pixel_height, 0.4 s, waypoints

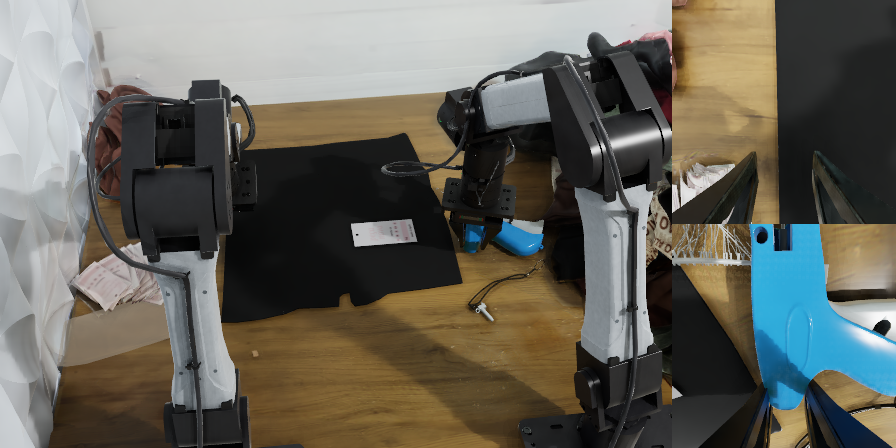R 203 847 820, 1 100 -1, 98 -1 -21, 28. L -168 800 852, -2 88 47, 100 0 6, 44. Camera 869, 0 70 71, 100 0 0

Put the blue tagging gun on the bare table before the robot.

R477212077500500500484 L226203068500500500499
